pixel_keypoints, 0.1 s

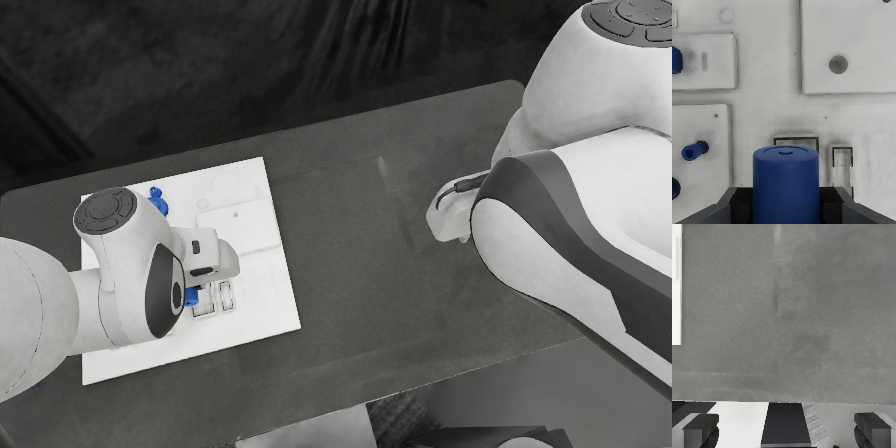R 201 -2 525, 3 46 89, 96 -27 11, 77. L -255 107 737, 1 44 90, 97 -22 9, 32. Camera 790, -1 -43 -90

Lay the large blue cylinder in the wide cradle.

R702412500625515500702481500 L334560515372591513345600513
